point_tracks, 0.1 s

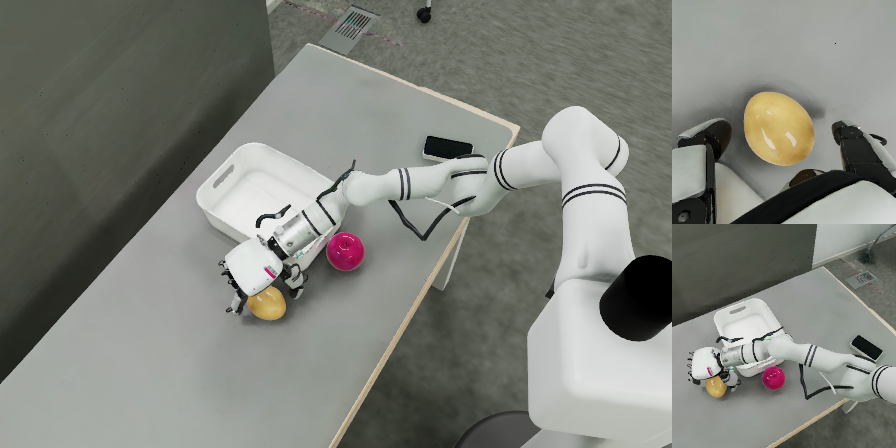R -143 151 1208, -8 55 83, -93 27 -27, 96, tips 39 10 146, 40 132 156, 9 70 85, -9 71 80, -29 73 76. Camera 1143, 0 -53 -85
0: (262.9, 271.0, 1.108)
1: (291.5, 291.7, 1.223)
2: (235.3, 309.3, 1.192)
3: (0.039, 0.010, 0.146)
4: (0.040, 0.132, 0.156)
5: (0.009, 0.070, 0.085)
6: (-0.009, 0.071, 0.080)
7: (-0.029, 0.073, 0.076)

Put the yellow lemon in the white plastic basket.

0: (262.6, 271.1, 1.110)
1: (282.0, 295.4, 1.220)
2: (245.7, 306.5, 1.200)
3: (0.037, 0.024, 0.149)
4: (0.036, 0.118, 0.157)
